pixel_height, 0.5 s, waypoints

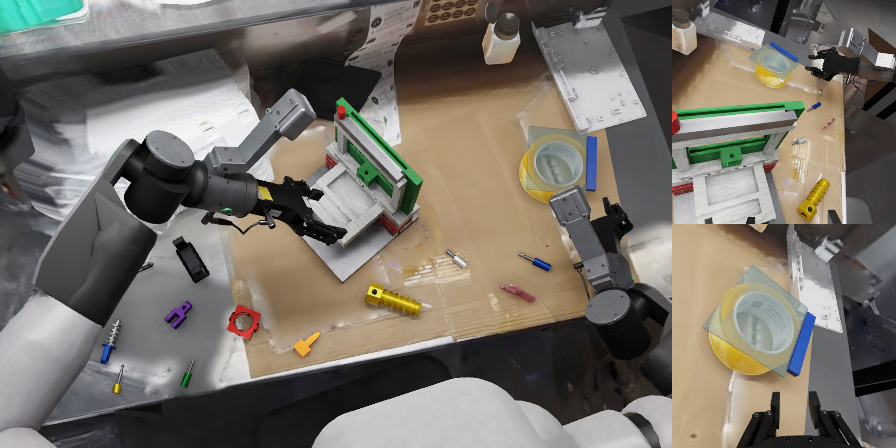R 416 1024 351, 20 57 80, 81 -55 19, 27. L -15 898 304, 71 70 6, 39 -33 -86, 70. Camera 1099, 0 95 30, 100 0 0

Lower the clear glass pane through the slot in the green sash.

R618200087488510566501 L325213200
